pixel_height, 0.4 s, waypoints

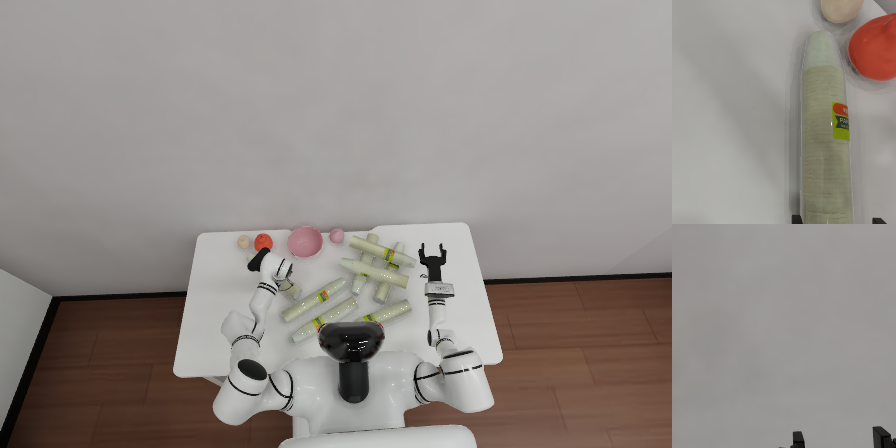R 334 1211 640, 3 -11 99, 100 2 -3, 60. L -230 1331 562, -12 96 26, 64 -12 76, 60. Camera 1406, -1 85 52, 100 2 0

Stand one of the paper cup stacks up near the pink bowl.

L282282031500500501500
